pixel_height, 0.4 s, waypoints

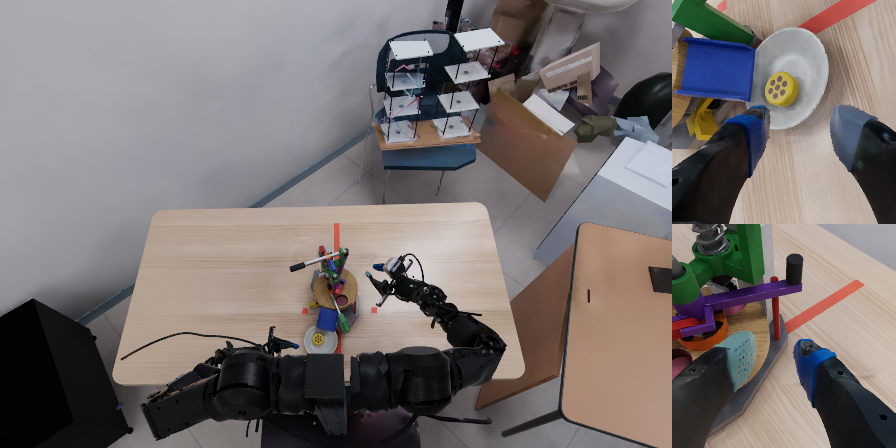R 78 1063 485, -74 34 58, 62 0 78, 25. L -138 1136 272, 79 56 26, -15 59 -80, 32. Camera 1224, -2 86 52, 100 2 0

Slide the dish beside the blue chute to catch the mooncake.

R372271161500500500501 L285348118484485474516
